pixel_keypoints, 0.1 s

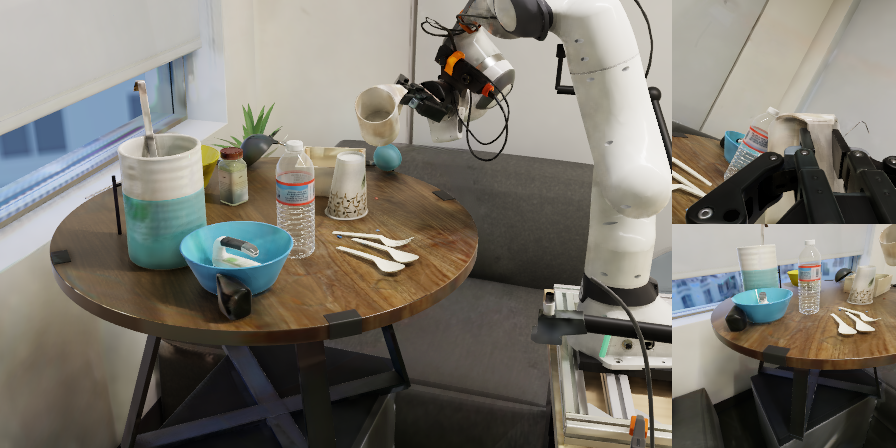R 126 -247 1555, -54 8 -84, -66 -65 37, 20. Camera 590, 0 -92 -39

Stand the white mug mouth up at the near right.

R602341510581318512574310509
